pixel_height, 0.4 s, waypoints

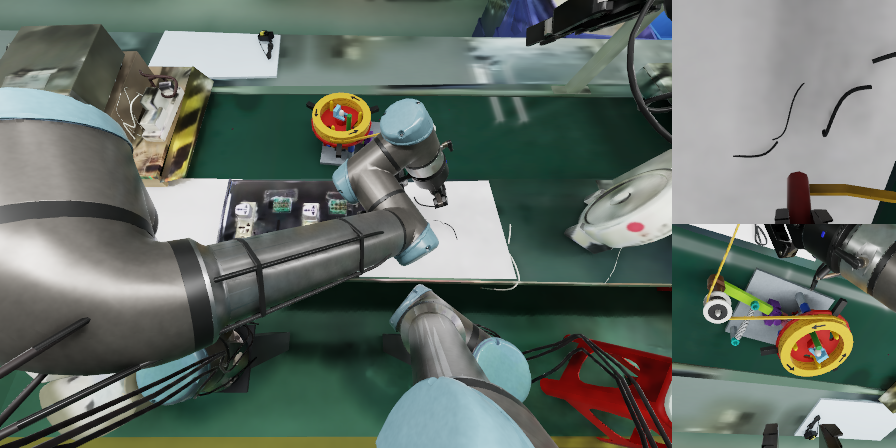R 285 221 372, -40 75 53, -90 -20 -40, 26. L 272 572 317, 53 85 4, -9 0 100, 15. Camera 753, 0 93 38, 100 0 0

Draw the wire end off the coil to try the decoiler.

R544033532500500500499 L441189180500500500485
